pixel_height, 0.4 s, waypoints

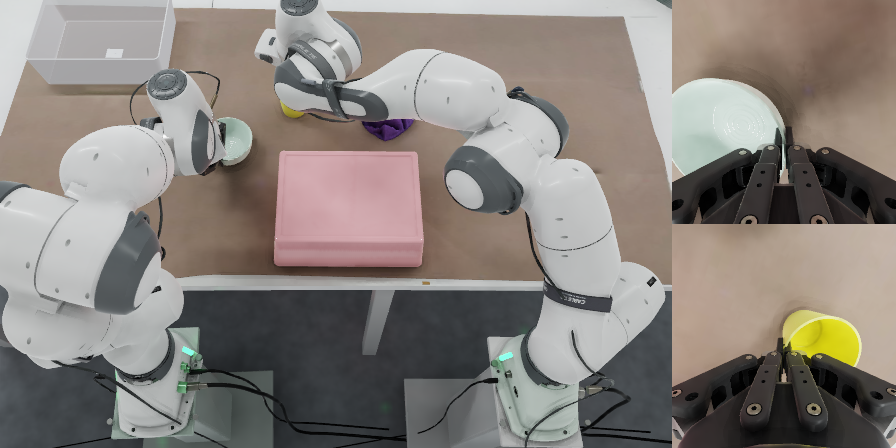R -79 1056 848, -6 99 13, -43 -14 89, 3. L -260 1083 701, 6 98 18, -32 19 -93, 6. Camera 1121, 1 89 45, 100 -1 0

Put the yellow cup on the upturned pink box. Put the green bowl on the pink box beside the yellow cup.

R301089127499499500497 L218148107500501500495
